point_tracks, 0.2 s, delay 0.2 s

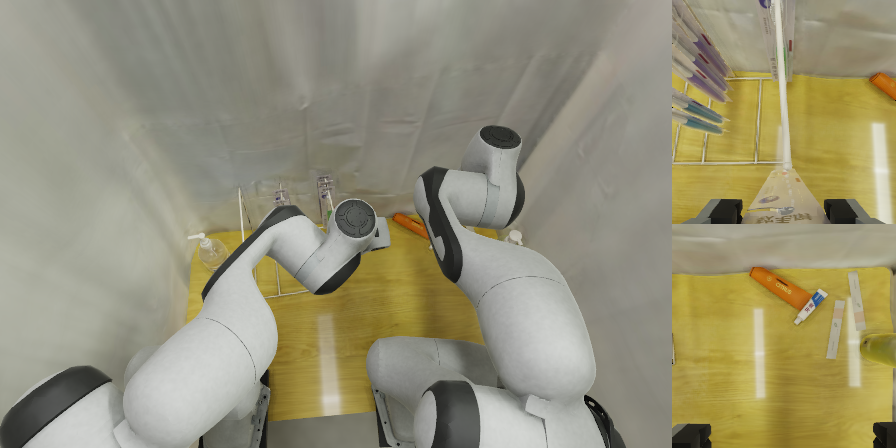R 287 -13 891, 1 49 87, 100 -7 3, 78. L 16 57 891, -6 24 97, 99 -13 9, 41. Camera 1126, -1 -48 -88
0: (471.8, 189.9, 0.787)
1: (436.1, 220.2, 0.890)
2: (476.7, 217.2, 0.893)
10: (347.2, 237.9, 0.774)
11: (355.3, 246.3, 0.893)
12: (330.2, 249.9, 0.888)

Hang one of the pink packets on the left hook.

0: (471.8, 189.9, 0.787)
1: (436.1, 220.3, 0.890)
2: (476.8, 217.2, 0.893)
10: (322.6, 249.4, 0.761)
11: (334.6, 257.5, 0.879)
12: (310.7, 261.1, 0.875)
